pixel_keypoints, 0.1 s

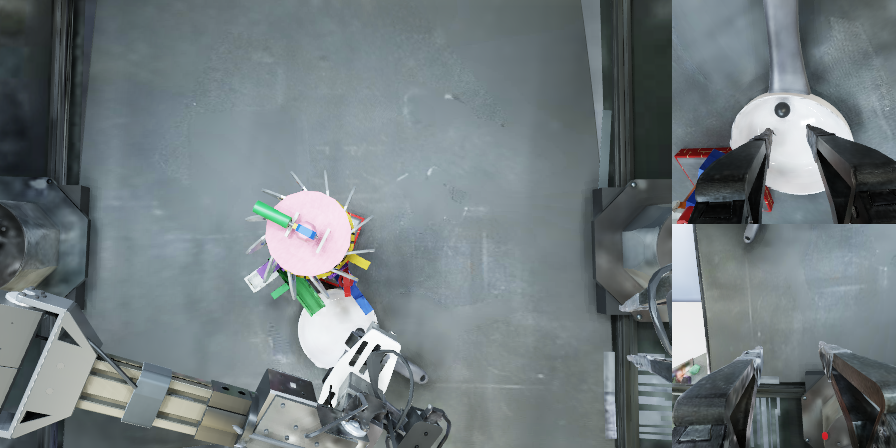R 299 109 468, -42 24 88, 2 -96 27, 42. L 27 173 660, 11 -15 98, -50 85 19, 24. Camera 721, 0 -6 -100

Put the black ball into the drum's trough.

R898658511798716511789615513 L514742504514696504531656500
